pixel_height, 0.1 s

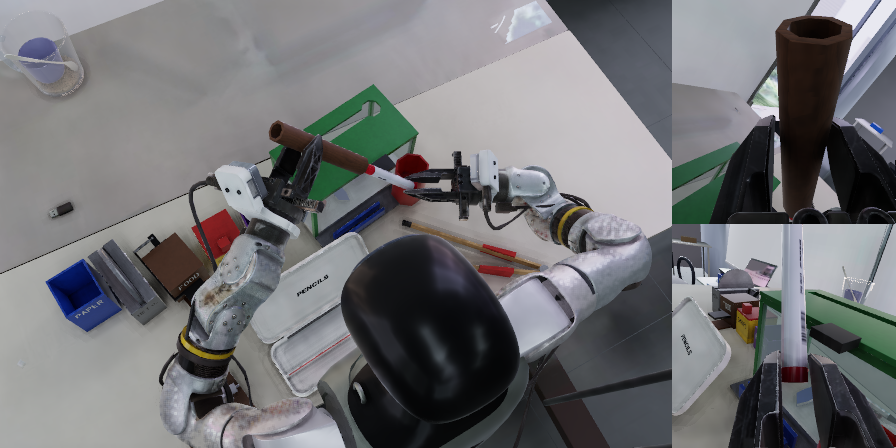R 109 841 409, -100 0 1, 1 -15 99, 14. L -34 674 385, 37 -15 92, 73 -56 -39, 25. Camera 968, 0 92 38, 100 0 0

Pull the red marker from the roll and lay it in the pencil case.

R415190117499501499486 L301139303500500500475
